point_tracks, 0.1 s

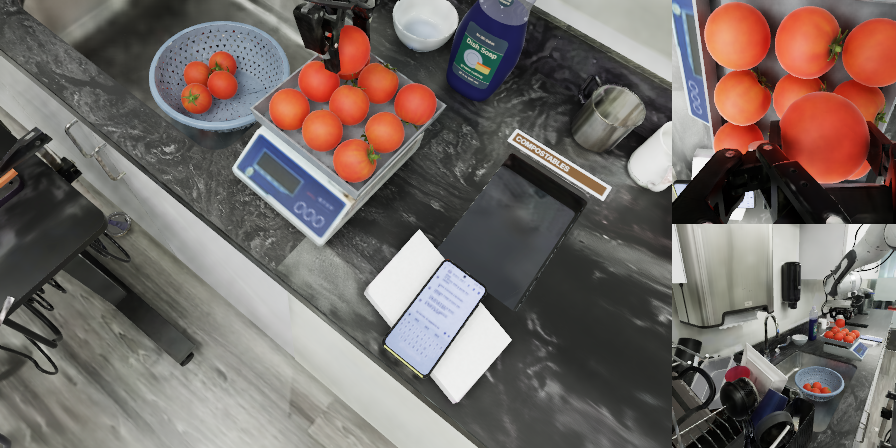R 15 -225 628, 10 56 82, 61 -69 39, 60. Camera 672, 6 -41 -91
0: (338.2, -41.8, 0.529)
1: (328.6, 68.5, 0.612)
2: (365.3, 34.9, 0.643)

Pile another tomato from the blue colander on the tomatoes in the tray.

0: (377.3, -27.7, 0.526)
1: (373.8, 72.4, 0.617)
2: (390.1, 54.7, 0.632)
